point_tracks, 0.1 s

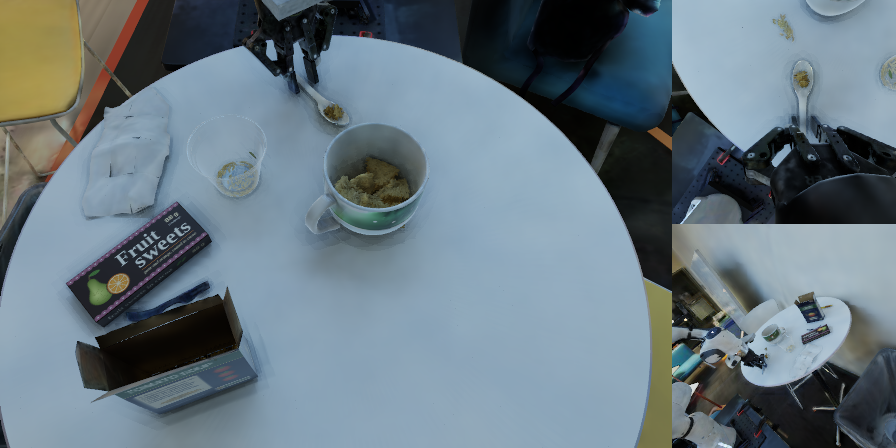R -48 -208 698, 15 63 76, -81 52 -27, 28. Camera 541, 0 -46 -89
0: (283.4, -2.9, 0.607)
1: (316.6, 71.9, 0.705)
2: (288.9, 86.7, 0.692)

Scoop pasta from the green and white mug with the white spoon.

0: (280.5, -22.1, 0.584)
1: (319.4, 55.4, 0.684)
2: (281.6, 75.4, 0.667)
